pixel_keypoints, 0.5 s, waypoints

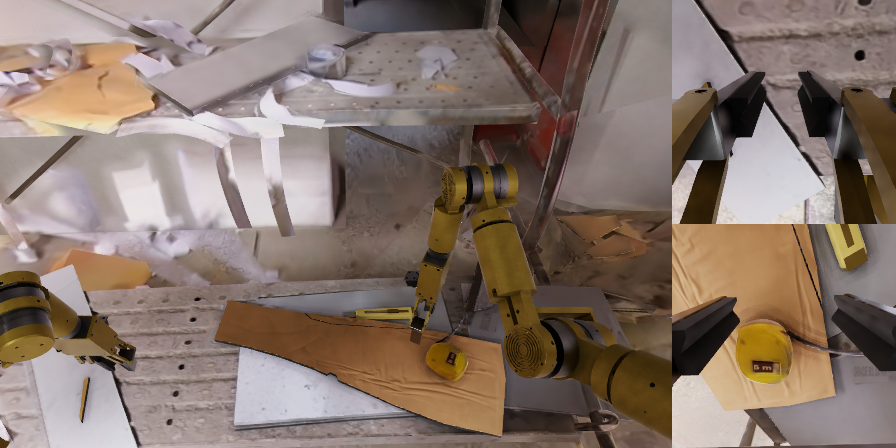R 185 216 992, -1 74 67, 45 -60 67, 75. L -439 286 944, -1 53 85, 100 1 1, 27. Camera 935, -2 -72 -69

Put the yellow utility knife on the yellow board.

R578561556554626564555585548 L333646524367674521344661534
